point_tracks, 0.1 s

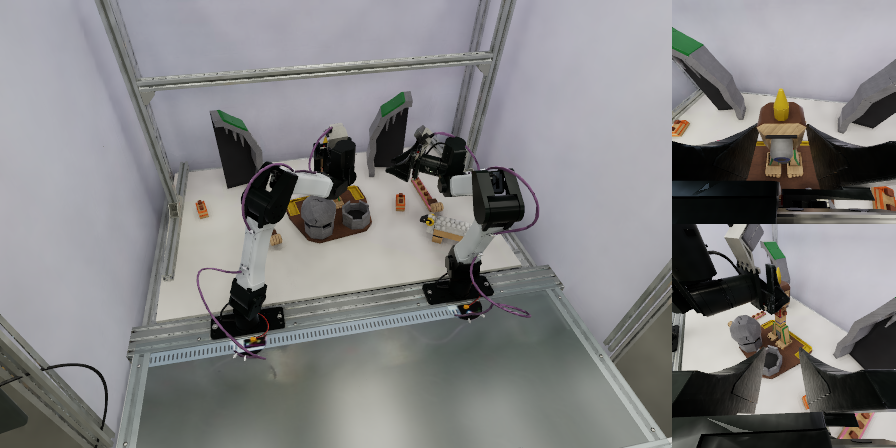R 175 -184 1304, -92 -29 26, 39 -64 66, 49. L -33 -226 1363, -34 -63 70, 94 -23 25, 72. Camera 999, 0 -73 -69
0: (429.6, 174.9, 1.273)
1: (388.6, 171.1, 1.281)
2: (395.2, 158.9, 1.327)
10: (338.6, 174.9, 1.280)
11: (339.1, 152.0, 1.375)
12: (312.5, 157.3, 1.352)

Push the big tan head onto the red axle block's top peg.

0: (429.6, 175.0, 1.273)
1: (388.5, 171.2, 1.281)
2: (395.2, 158.9, 1.327)
10: (337.9, 183.3, 1.298)
11: (332.3, 163.3, 1.393)
12: (317.8, 165.3, 1.377)
